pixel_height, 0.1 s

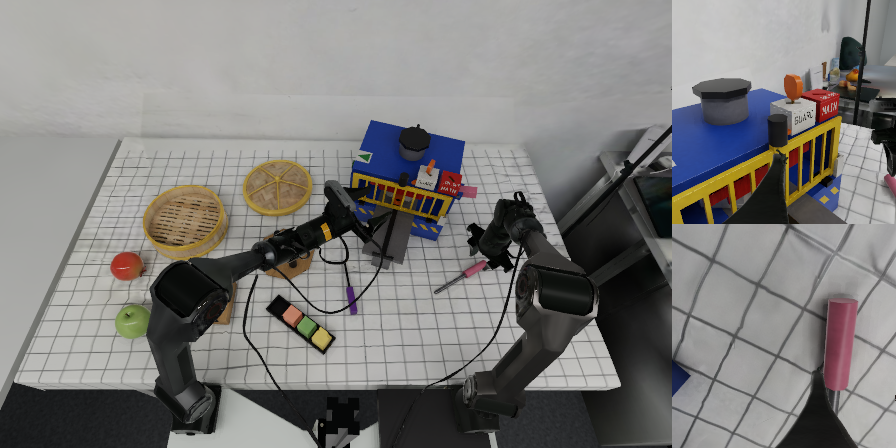R 401 837 443, 5 100 2, 50 0 -87, 44. L 107 663 494, 85 3 53, 53 2 -85, 76. Camera 910, 2 84 55, 100 -2 0

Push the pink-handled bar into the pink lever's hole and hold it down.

R479262054500500500501 L376203247500500500501
